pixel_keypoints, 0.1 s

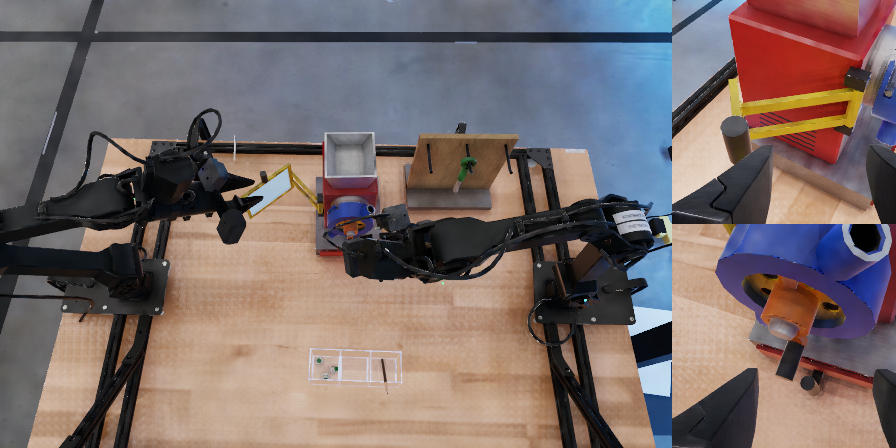R 69 30 898, -40 -18 90, 91 -22 36, 41. L -156 -60 886, 77 -16 62, 47 79 -39, 35. Camera 1022, 0 -43 -91

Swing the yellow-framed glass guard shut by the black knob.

R603553485542547471567519480 L356439500419445512408415508
